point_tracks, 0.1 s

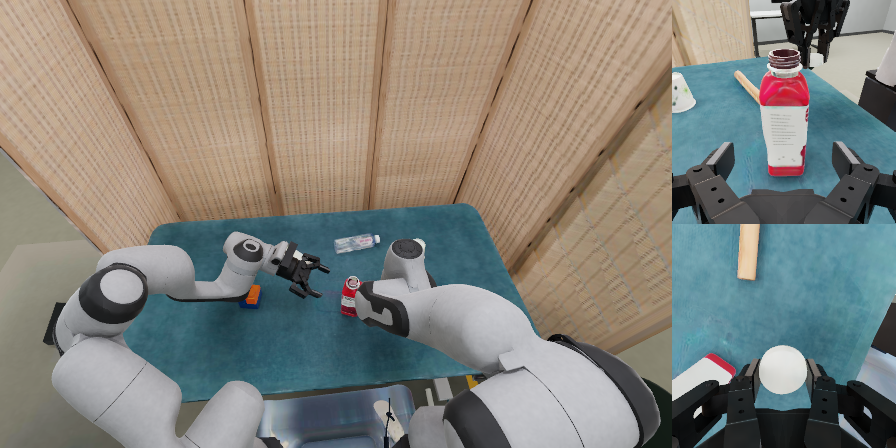R 160 267 1003, 0 65 76, 39 70 -60, 39. L -40 192 1088, 90 42 13, -26 74 -62, 85. Camera 1083, 1 -65 -76
0: (394.6, 293.1, 0.912)
1: (384.5, 304.4, 1.021)
2: (393.9, 321.2, 0.986)
10: (290.1, 268.1, 1.072)
11: (319.2, 296.9, 1.055)
12: (328.2, 269.6, 1.120)

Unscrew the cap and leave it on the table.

0: (390.6, 304.0, 0.969)
1: (384.9, 318.9, 1.066)
2: (386.6, 324.8, 1.053)
10: (265.2, 263.9, 1.045)
11: (293.6, 294.5, 1.042)
12: (302.9, 267.1, 1.110)
